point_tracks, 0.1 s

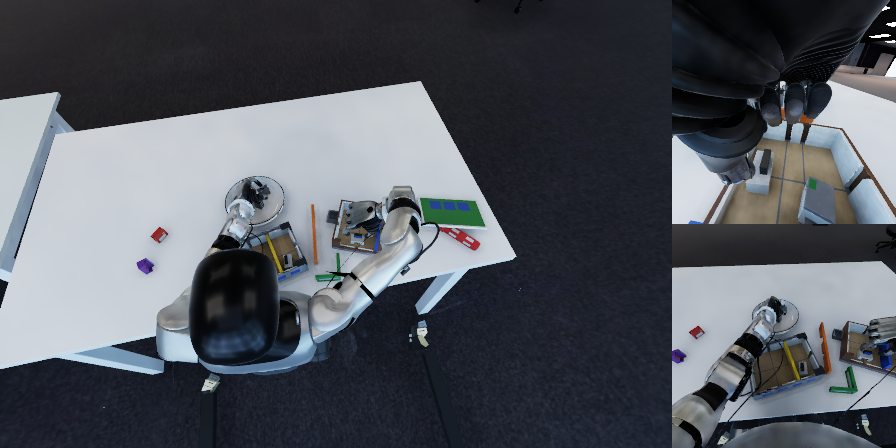R 60 26 872, 0 52 86, 99 10 -7, 39, tips -14 -71 135, -14 -124 133, 0 -81 80, 14 -82 76, 29 -85 72. L -226 -103 984, 60 -9 79, -56 -76 33, 32, tips -7 70 135, -10 115 132, 0 80 79, 14 84 74, 31 84 74. Camera 831, 0 -50 -87
0: (360.5, 209.3, 0.769)
1: (347.1, 232.4, 0.874)
2: (368.6, 234.7, 0.870)
3: (-0.014, -0.071, 0.135)
4: (-0.014, -0.124, 0.133)
5: (0.000, -0.081, 0.080)
6: (0.014, -0.082, 0.076)
7: (0.029, -0.085, 0.072)
10: (229.5, 191.3, 0.889)
11: (259.2, 184.8, 0.992)
12: (267.2, 196.9, 0.975)
13: (-0.007, 0.070, 0.135)
14: (-0.010, 0.115, 0.132)
15: (0.000, 0.080, 0.079)
16: (0.014, 0.084, 0.074)
17: (0.031, 0.084, 0.074)

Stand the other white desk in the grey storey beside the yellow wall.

0: (361.6, 208.8, 0.775)
1: (347.5, 231.0, 0.881)
2: (370.2, 233.5, 0.876)
4: (-0.014, -0.123, 0.133)
10: (229.5, 191.2, 0.888)
11: (258.7, 184.1, 0.993)
12: (267.6, 197.5, 0.974)
13: (-0.007, 0.071, 0.135)
